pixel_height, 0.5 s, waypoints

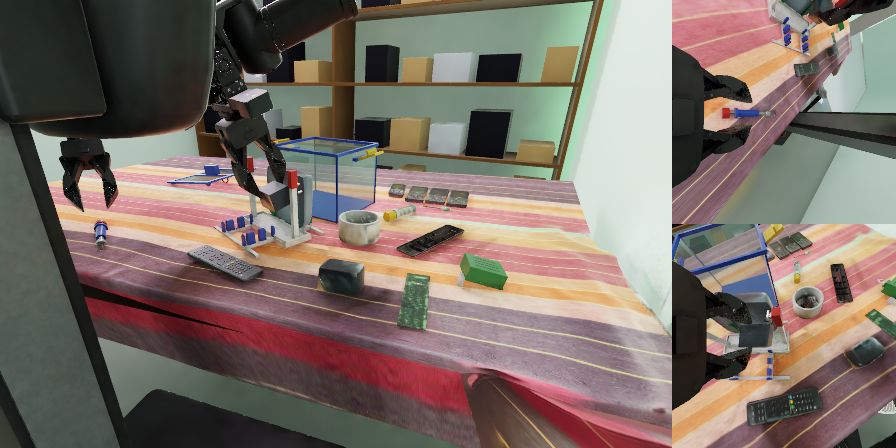R -144 211 722, 27 93 24, -73 36 -58, 47. L -530 250 723, 38 69 -62, -85 0 -52, 40. Camera 321, 0 38 93, 100 0 0

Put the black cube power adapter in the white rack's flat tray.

R275202080500500500456 L095206071500500500501
